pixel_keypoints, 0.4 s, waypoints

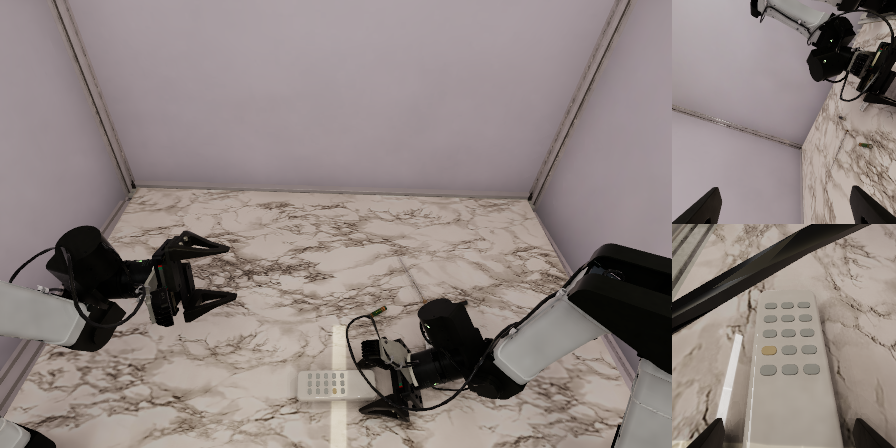R 50 282 669, -88 38 29, -2 -64 77, 79. L -168 76 585, 100 -5 2, 4 93 37, 79. Camera 663, 4 -76 -65

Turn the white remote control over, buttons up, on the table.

R611689442545766439538678452 L312581502396618501385528500
